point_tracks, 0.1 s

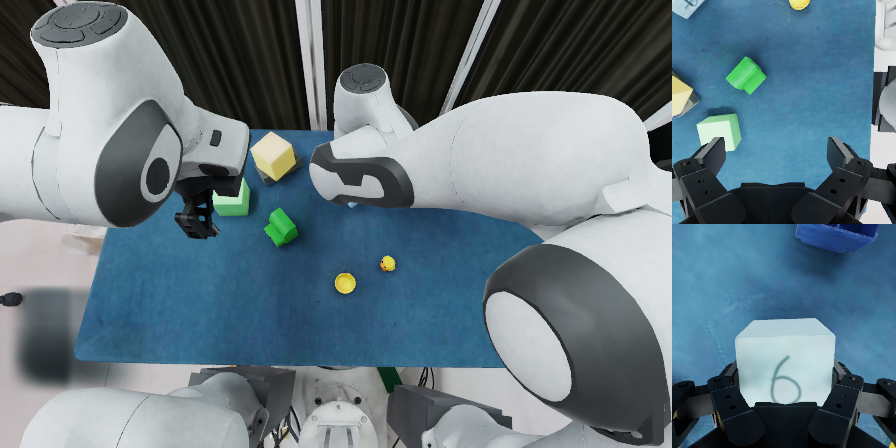R 43 -103 838, 1 35 94, 60 75 -29, 66. L -189 -30 576, 2 38 92, -10 92 -38, 85. Camera 826, -1 -36 -93
0: (356.4, 152.7, 0.726)
1: (343.1, 167.3, 0.850)
2: (365.5, 193.3, 0.826)
10: (189.2, 165.7, 0.465)
11: (211.5, 235.5, 0.556)
12: (225.9, 176.8, 0.596)

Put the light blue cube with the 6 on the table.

0: (376.9, 167.3, 0.680)
1: (365.3, 187.7, 0.799)
2: (378.0, 202.6, 0.785)
